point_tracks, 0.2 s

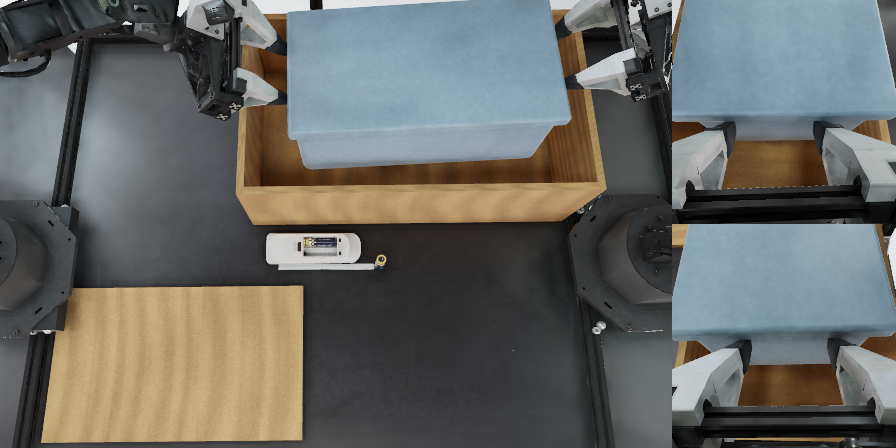R 278 -206 657, -79 20 58, -3 -96 29, 63. L -67 -190 668, 78 13 61, 5 96 -28, 63. Camera 805, -1 -28 -96
0: (672.4, 16.9, 0.588)
1: (565.5, 87.8, 0.645)
2: (555.4, 29.7, 0.669)
10: (192.7, 40.3, 0.594)
11: (283.4, 102.9, 0.657)
12: (281.8, 44.9, 0.680)

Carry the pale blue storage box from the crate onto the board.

0: (680.2, -4.2, 0.523)
1: (561.9, 78.1, 0.576)
2: (547.3, 13.5, 0.600)
10: (164.9, 21.9, 0.520)
11: (272.9, 92.8, 0.577)
12: (272.8, 27.1, 0.599)
